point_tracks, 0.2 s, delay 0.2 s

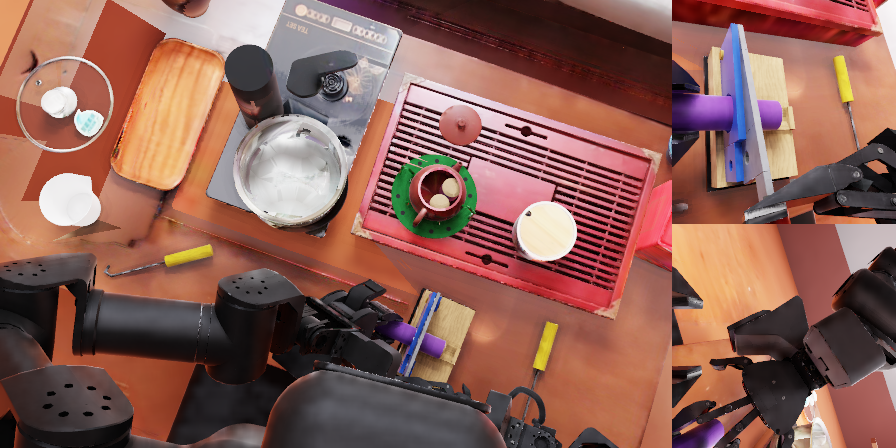R 77 249 1094, -92 -29 28, 39 -82 43, 42. L 80 158 1184, 63 12 76, -38 91 17, 29. Camera 1252, 0 -16 -99
0: (471.5, 430.3, 1.061)
1: (382.2, 419.6, 1.081)
2: (397.9, 379.7, 1.108)
10: (338.9, 324.8, 1.093)
11: (381.8, 340.8, 1.189)
12: (394.5, 312.4, 1.180)

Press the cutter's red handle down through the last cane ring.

0: (469.1, 432.1, 1.071)
1: (381.1, 420.1, 1.096)
2: (397.3, 380.1, 1.117)
10: (338.8, 324.7, 1.093)
11: (385.6, 332.4, 1.186)
12: (390.7, 320.9, 1.183)
